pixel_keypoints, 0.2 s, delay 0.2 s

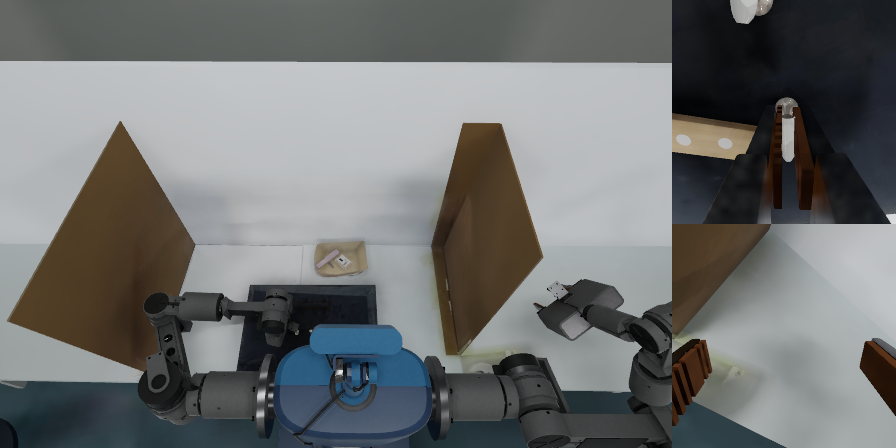R 521 178 914, 2 -2 100, 79 -61 -3, 68. L -178 346 1222, -9 55 83, -22 81 -55, 5. Camera 1233, 0 -56 -83

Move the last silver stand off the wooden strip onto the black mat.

L444640500443671493448647507
